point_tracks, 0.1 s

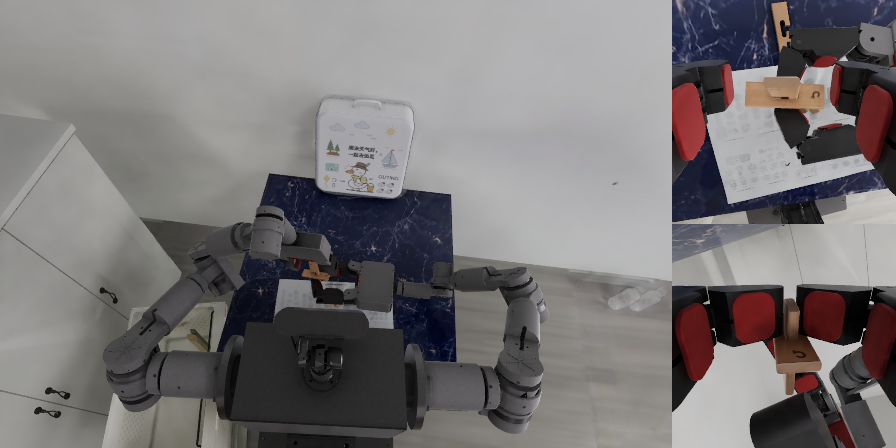R -93 183 1312, -99 -10 11, -15 65 -74, 1. L -71 143 1275, 18 37 91, 96 14 -25, 106. Camera 1333, 1 -54 -84
0: (343.6, 281.6, 1.299)
1: (309.3, 275.3, 1.320)
2: (308.1, 279.9, 1.305)
10: (305.6, 256.6, 1.166)
11: (332.9, 270.3, 1.260)
12: (297.0, 263.8, 1.291)

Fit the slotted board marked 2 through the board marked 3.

0: (343.3, 281.1, 1.298)
1: (309.0, 274.9, 1.318)
2: (307.8, 279.4, 1.303)
10: (304.4, 255.0, 1.146)
11: (332.3, 269.3, 1.239)
12: (296.1, 262.2, 1.272)
